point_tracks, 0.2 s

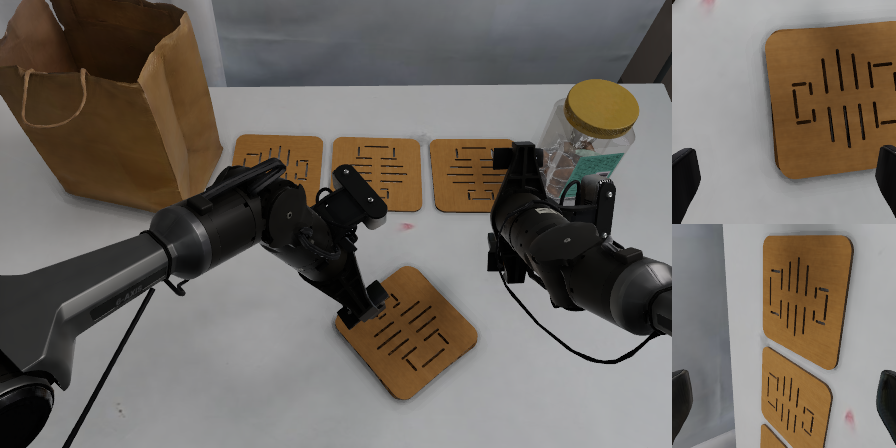R 207 -34 724, -1 -33 94, 3 94 33, 99. L 16 61 689, 37 35 86, 54 67 -51, 99. Camera 721, -1 -54 -84
0: (534.2, 229.3, 0.610)
1: (505.1, 150.2, 0.704)
2: (499.0, 241.5, 0.743)
10: (307.7, 242.4, 0.586)
11: (378.1, 312.9, 0.658)
12: (323.2, 241.2, 0.719)

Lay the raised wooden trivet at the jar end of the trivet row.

0: (534.4, 229.8, 0.608)
1: (504.8, 149.7, 0.701)
2: (499.1, 241.9, 0.741)
10: (307.7, 242.5, 0.586)
11: (378.3, 313.3, 0.658)
12: (322.9, 240.8, 0.719)
